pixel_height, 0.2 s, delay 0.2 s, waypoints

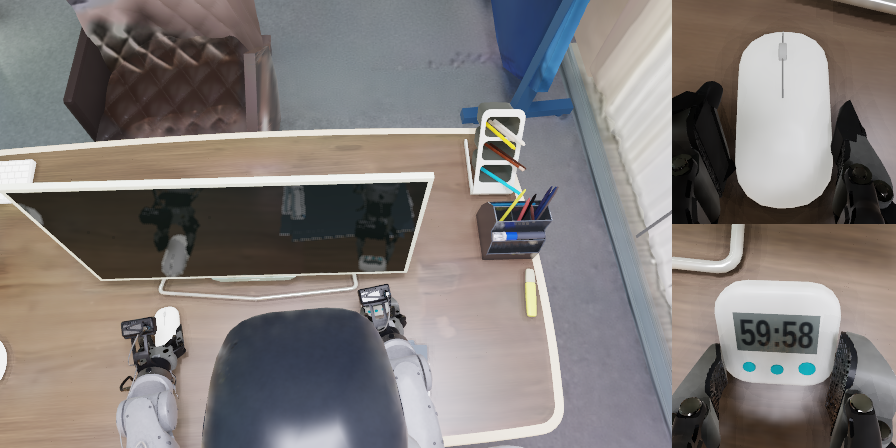R 82 1219 322, -16 65 75, 98 0 21, 64. L -420 1224 267, -16 59 79, 98 0 19, 60. Camera 1248, -1 91 41, 100 1 0

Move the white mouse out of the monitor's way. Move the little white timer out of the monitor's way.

R377306041501499500460 L164331035500500500459
